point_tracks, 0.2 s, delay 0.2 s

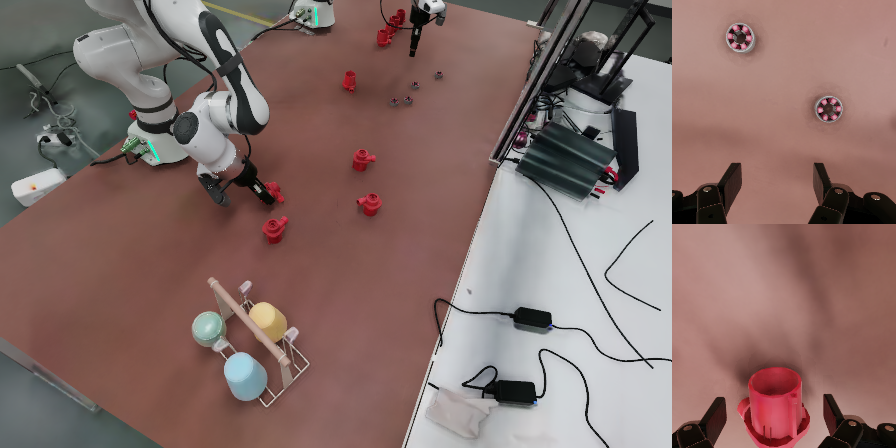R -213 -93 1085, 28 34 89, -61 -65 45, 84. L 314 -708 1476, -4 60 80, -23 77 -59, 60. Camera 859, 6 -60 -80
0: (244.5, 174.3, 0.978)
1: (274.2, 203.9, 1.062)
2: (256.0, 182.5, 1.109)
10: (419.3, 19.7, 1.381)
11: (411.8, 55.5, 1.453)
12: (413.9, 46.0, 1.500)

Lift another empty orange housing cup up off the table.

0: (244.7, 175.0, 0.978)
1: (274.3, 204.7, 1.062)
2: (256.1, 183.1, 1.109)
10: (427.7, 30.5, 1.353)
11: (419.5, 66.4, 1.425)
12: (420.2, 56.0, 1.473)
